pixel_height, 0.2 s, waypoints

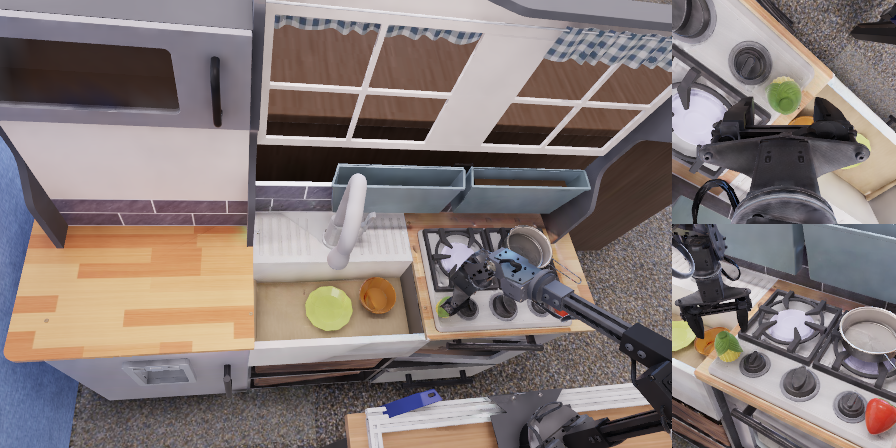R 357 746 286, 1 100 0, -70 0 -71, 55. Camera 814, 16 86 48, 98 -18 0

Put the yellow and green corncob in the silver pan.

R456299063500500500501
